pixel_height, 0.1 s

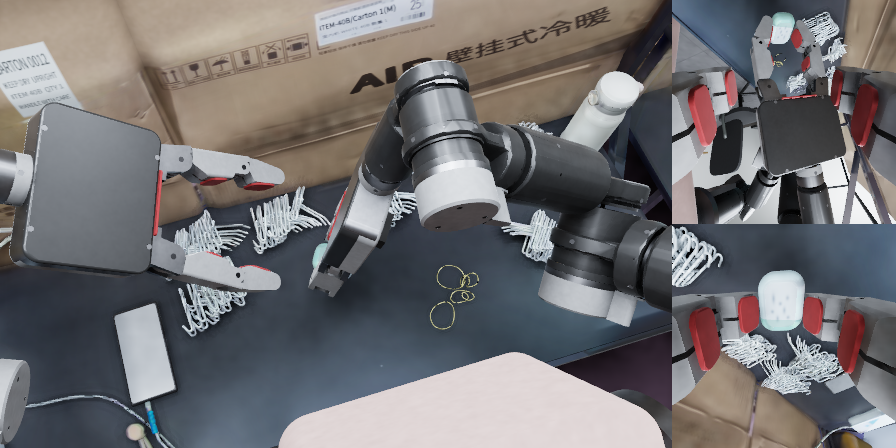R -9 800 294, -21 98 1, -33 -6 -94, 40. L -80 632 269, 73 68 11, 4 -20 98, 105. Camera 897, 0 92 40, 100 0 0

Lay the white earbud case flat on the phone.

R330257111497520501499 L268230265500500500501
